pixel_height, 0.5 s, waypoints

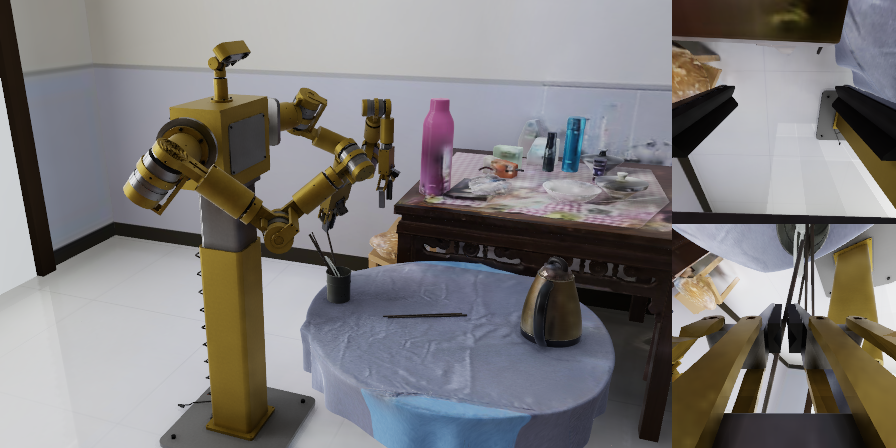R -25 666 1811, -14 80 59, -75 31 -59, 5. L 191 738 2237, 1 100 0, -33 0 -94, 91. Camera 920, 0 34 94, 100 0 0

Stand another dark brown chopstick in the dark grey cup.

R331235224500500499495 L385205182500500500500
